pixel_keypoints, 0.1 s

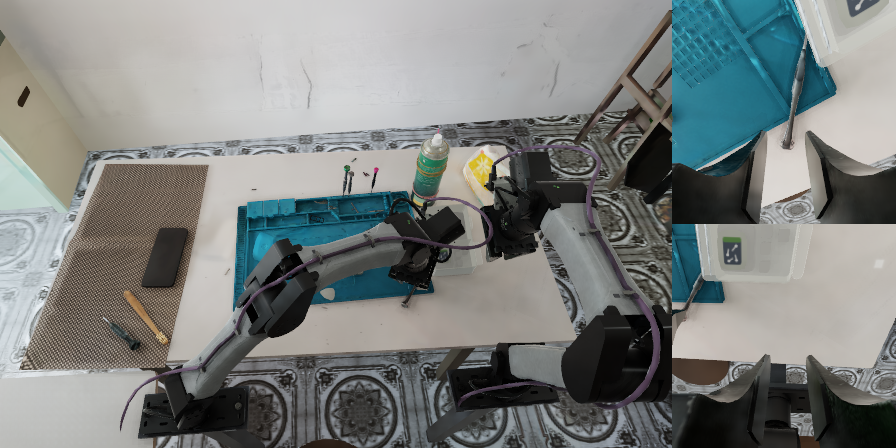R 333 62 853, -3 26 96, 99 -10 5, 33. L 169 129 936, 21 26 94, 91 30 -29, 34. Camera 906, -1 -56 -83

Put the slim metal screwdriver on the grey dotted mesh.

R687526500647547500673543500 L575578503589598501564581504
